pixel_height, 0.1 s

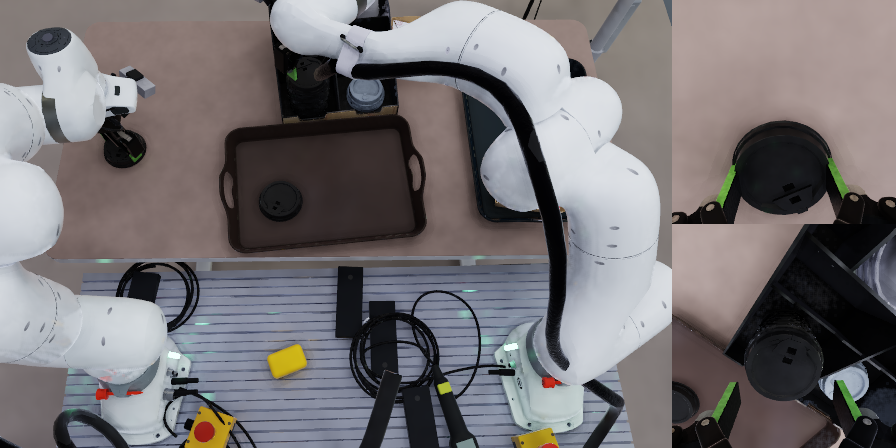R -50 923 721, 0 100 1, 69 -1 72, 87. L -453 1055 601, -1 100 0, 80 0 -60, 75. Camera 1066, 1 93 37, 100 -1 0

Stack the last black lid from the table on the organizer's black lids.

R327060163499500501501 L123147012500500500492
